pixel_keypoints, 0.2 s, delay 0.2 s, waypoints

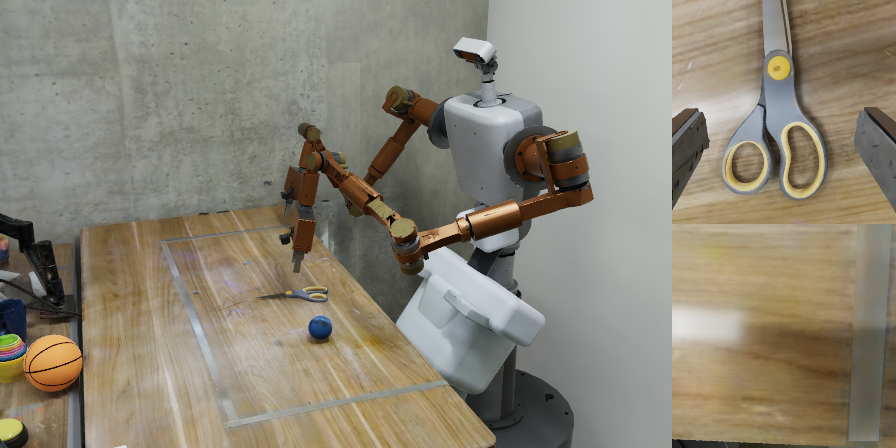R -149 -29 2341, -26 94 23, -37 -31 87, 84. L -106 104 1853, -17 93 32, -12 -34 93, 52. Camera 830, 0 -94 -34

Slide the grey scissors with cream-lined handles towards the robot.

R465436500 L468492499460548497461562501
